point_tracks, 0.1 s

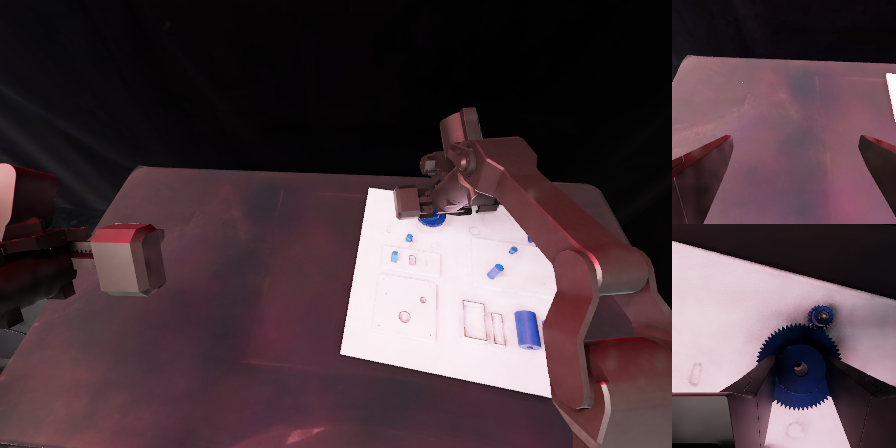R 205 -29 608, 0 22 98, 100 -7 1, 29. L -249 14 327, 6 -25 97, 100 1 -6, 86. Camera 545, -3 -56 -83
0: (455.4, 191.8, 0.491)
1: (421.0, 211.1, 0.608)
2: (443.9, 209.5, 0.608)
10: (-10.5, 284.0, 0.211)
11: (163.1, 236.8, 0.324)
12: (74.6, 235.3, 0.330)

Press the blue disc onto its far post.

0: (454.8, 192.8, 0.493)
1: (422.3, 211.6, 0.610)
2: (442.0, 210.2, 0.611)
10: (-10.8, 283.9, 0.211)
11: (162.9, 236.5, 0.324)
12: (74.3, 235.2, 0.330)
